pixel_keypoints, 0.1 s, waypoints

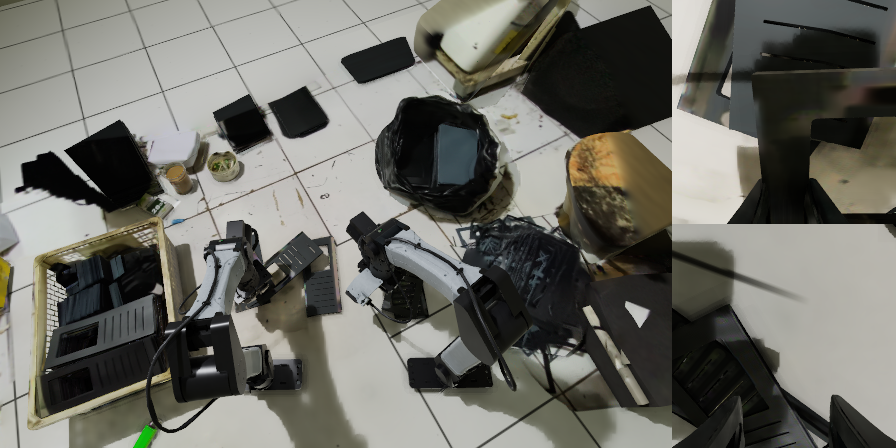R 113 149 916, 5 49 87, -73 -57 37, 44. L -210 180 925, 2 51 86, 73 -60 33, 19. Camera 963, -2 -47 -88

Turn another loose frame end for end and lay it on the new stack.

R559568483566605488542584484 L415563503430587500421591509
